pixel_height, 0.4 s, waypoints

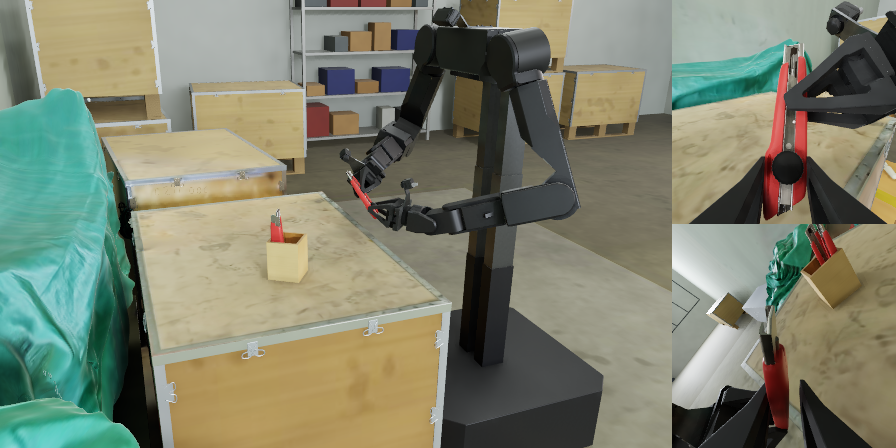R 68 484 1590, -25 23 -94, -67 66 34, 22. L 106 522 1560, -90 -9 43, 43 0 90, 31. Base. Camera 628, 0 34 94, 100 0 0

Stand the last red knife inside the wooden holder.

R356185161498501502501 L374208106500500500484 B500500500
